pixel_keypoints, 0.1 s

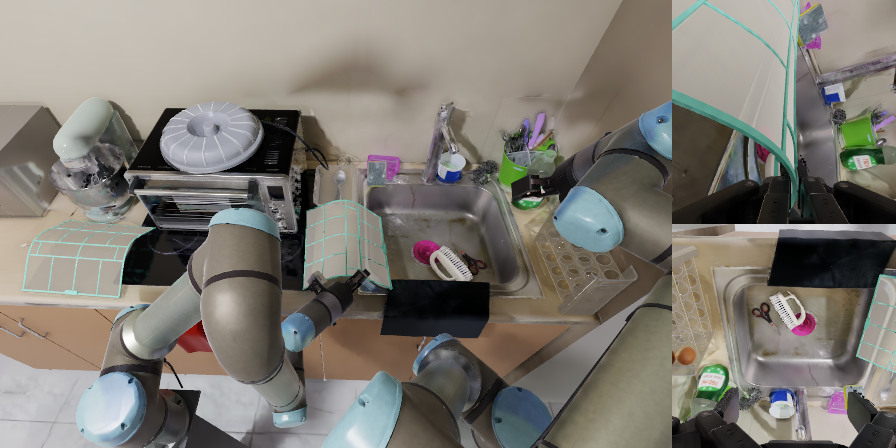R 409 -55 710, 2 17 98, -100 -1 2, 88. L 83 146 1006, 58 -33 74, 43 -65 -63, 6. Camera 1101, 0 -62 -78

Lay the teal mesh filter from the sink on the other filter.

L506603472532570477529574472
